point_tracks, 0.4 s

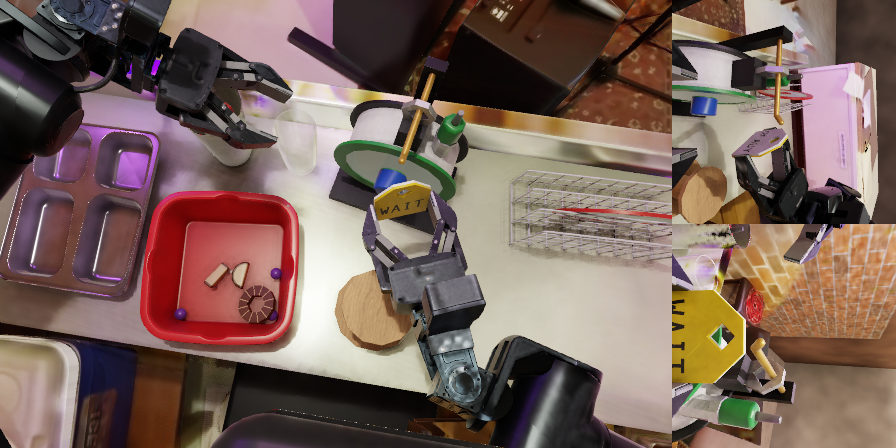R 79 -19 582, -21 -89 40, 98 -22 2, 66. L -71 -121 549, 87 33 36, -27 94 -22, 51. Camera 802, 0 -23 -97
0: (430.6, 303.6, 0.534)
1: (366.7, 215.7, 0.581)
2: (436.5, 200.0, 0.583)
10: (167.3, 69.0, 0.506)
11: (263.5, 145.2, 0.541)
12: (282.4, 89.0, 0.556)

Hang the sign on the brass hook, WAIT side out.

0: (424.0, 300.5, 0.532)
1: (364.3, 210.5, 0.578)
2: (429.5, 197.5, 0.581)
10: (167.4, 68.8, 0.505)
11: (263.4, 145.5, 0.541)
12: (282.6, 88.5, 0.556)
